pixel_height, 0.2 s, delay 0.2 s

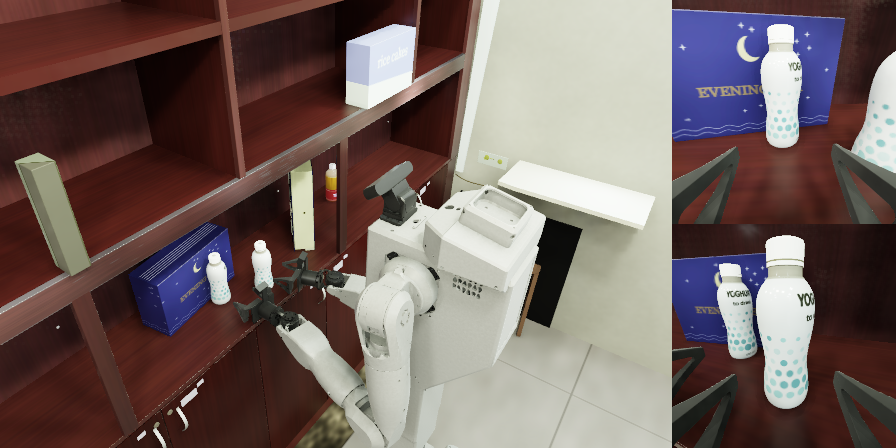R -204 1206 1446, -96 0 28, 28 0 96, 89. L -316 1209 1315, -78 0 62, 62 1 78, 89. Base. Camera 1292, 0 56 83, 100 0 0

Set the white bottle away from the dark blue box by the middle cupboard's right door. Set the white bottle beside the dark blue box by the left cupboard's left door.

R269271085500500500500 L234292081500500499500 B500500500
